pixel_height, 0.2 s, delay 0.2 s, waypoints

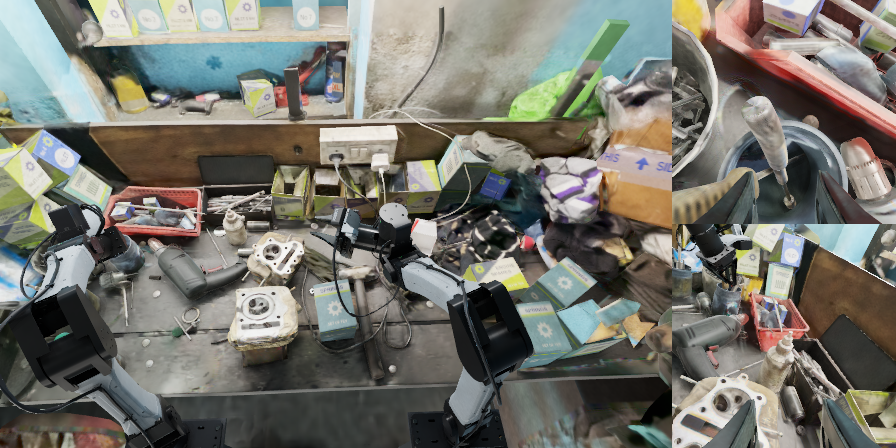R -30 734 496, -95 8 30, 26 -34 90, 34. L -561 852 520, -20 78 59, 88 -13 46, 31. Camera 965, 1 82 57, 100 -1 0

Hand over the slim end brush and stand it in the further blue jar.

R318227231500501499501 L102239180504499502501
